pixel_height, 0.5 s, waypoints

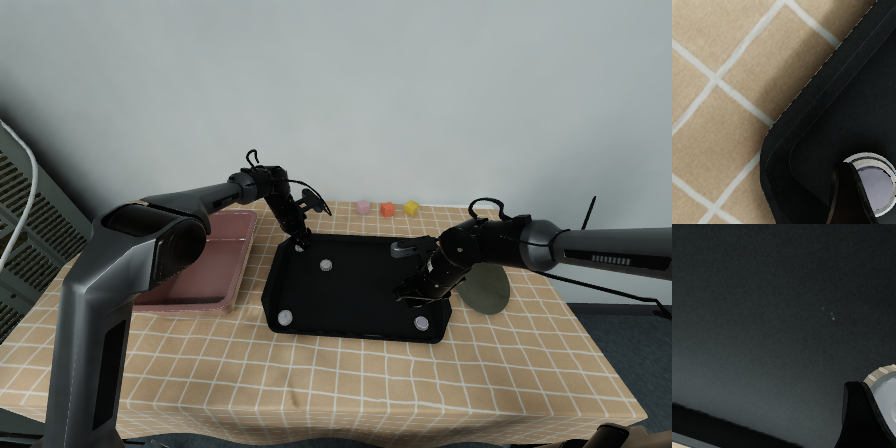R 175 475 273, -7 99 14, 96 3 28, 29. L -93 497 465, 20 97 13, 57 -1 -82, 37. Camera 534, 0 68 73, 100 0 0

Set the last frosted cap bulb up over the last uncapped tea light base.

R426309075486513496494 L314247067495469504507
